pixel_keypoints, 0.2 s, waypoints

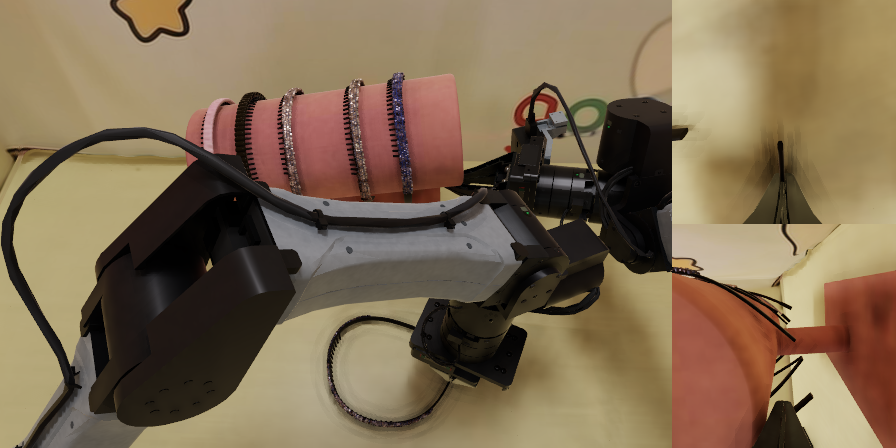R 139 -49 611, -92 -14 36, 20 64 74, 0. L 132 165 592, 0 61 79, 89 36 -28, 2. Camera 591, -3 -59 -80

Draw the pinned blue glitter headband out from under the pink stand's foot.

R731455502619428500620445500 L641642499627719502613710500
